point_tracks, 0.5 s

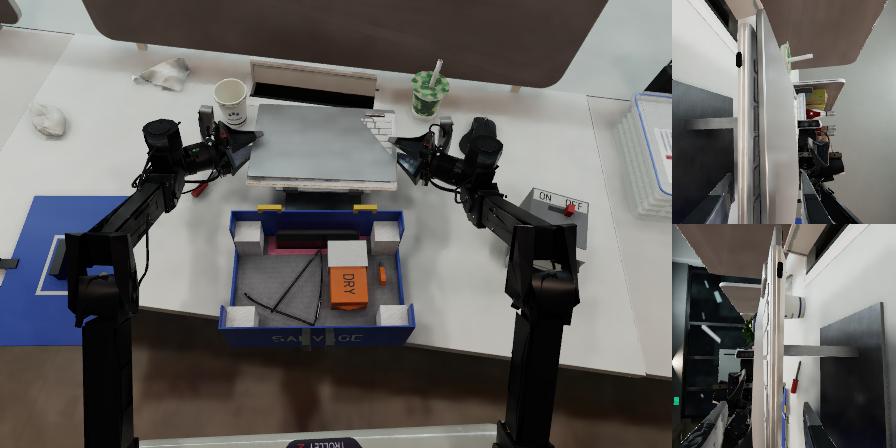R 122 -159 935, -85 -41 33, 10 49 87, 42. L -164 -170 926, 87 -34 36, 17 -47 -86, 42. Camera 850, 4 -49 -87
0: (447.9, 169.3, 0.895)
1: (394.6, 138.4, 0.908)
2: (394.2, 157.4, 0.962)
10: (200.1, 158.2, 0.883)
11: (257.2, 132.1, 0.899)
12: (256.6, 150.9, 0.952)

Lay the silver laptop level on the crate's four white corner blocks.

0: (447.6, 169.2, 0.895)
1: (394.2, 141.0, 0.915)
2: (394.0, 155.1, 0.955)
10: (200.2, 158.3, 0.884)
11: (257.0, 134.6, 0.909)
12: (256.5, 148.9, 0.948)
